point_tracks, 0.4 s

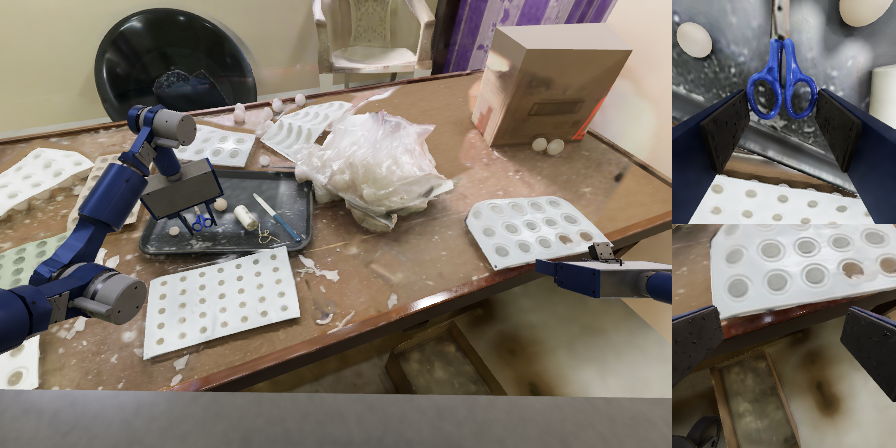R 462 85 648, -1 -2 100, 100 -1 1, 86. L -335 1 799, 0 59 81, 87 -40 30, 51. Base. Camera 657, 0 -65 -76
0: (616.8, 277.1, 0.528)
1: (538.1, 266.2, 0.647)
2: (590.0, 265.7, 0.648)
10: (183.6, 192.2, 0.702)
11: (215.8, 218.6, 0.809)
12: (187.6, 230.0, 0.788)
base: (0.000, 0.000, 0.000)

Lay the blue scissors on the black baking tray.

0: (616.8, 277.2, 0.528)
1: (538.1, 266.3, 0.647)
2: (590.0, 265.8, 0.648)
10: (188.9, 202.2, 0.726)
11: (222.1, 225.8, 0.836)
12: (189.8, 239.0, 0.811)
